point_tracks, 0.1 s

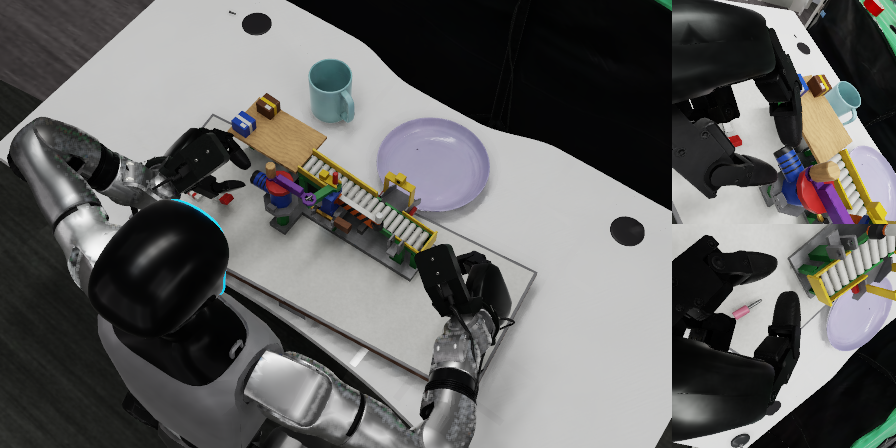R 151 79 1384, -62 -12 78, 61 -69 37, 20, tips -9 70 130, -7 100 128, -48 45 62. L -145 -75 1434, 75 38 54, -15 89 -42, 24, tips 6 -73 130, 7 -100 129, -40 -46 63. Camera 1383, 0 -50 -86
0: (500.0, 292.3, 1.290)
1: (430.9, 287.3, 1.376)
2: (446.5, 267.9, 1.391)
3: (-0.009, 0.070, 0.130)
4: (-0.007, 0.100, 0.128)
5: (-0.048, 0.045, 0.062)
10: (174.6, 141.6, 1.370)
11: (238.3, 187.7, 1.425)
12: (243.8, 162.8, 1.444)
13: (0.006, -0.073, 0.130)
14: (0.007, -0.100, 0.129)
15: (-0.040, -0.046, 0.063)

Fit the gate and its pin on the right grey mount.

0: (513.6, 299.0, 1.297)
1: (448.4, 301.0, 1.390)
2: (468.2, 279.0, 1.409)
10: (175.5, 137.6, 1.375)
11: (230.5, 190.6, 1.438)
12: (239.2, 161.9, 1.459)
